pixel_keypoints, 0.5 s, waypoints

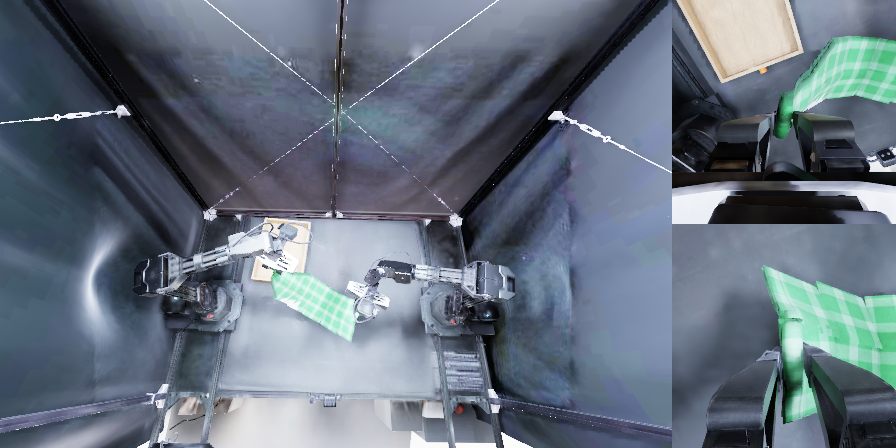R 79 319 1045, -33 81 49, -91 -42 7, 12. L -196 153 980, -2 44 90, 90 39 -17, 14. Camera 1245, 3 -44 -90

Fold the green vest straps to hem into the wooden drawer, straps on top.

R527592495514626499509620499 L435514507444538507439533506
